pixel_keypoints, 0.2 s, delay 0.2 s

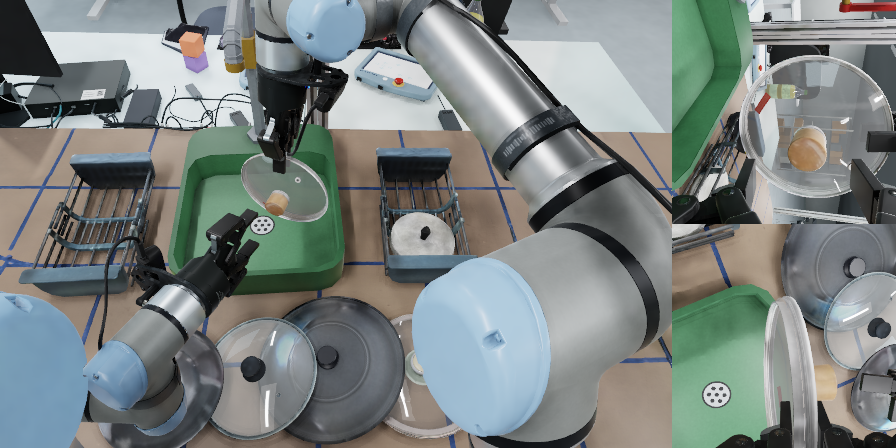R -92 -104 745, -9 74 66, -29 62 -73, 16. L -142 9 739, 41 -59 69, 9 -73 -68, 64. Camera 869, 3 -62 -79

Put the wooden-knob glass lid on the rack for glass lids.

R459302505453406475447411488 L379575455423469456424530464
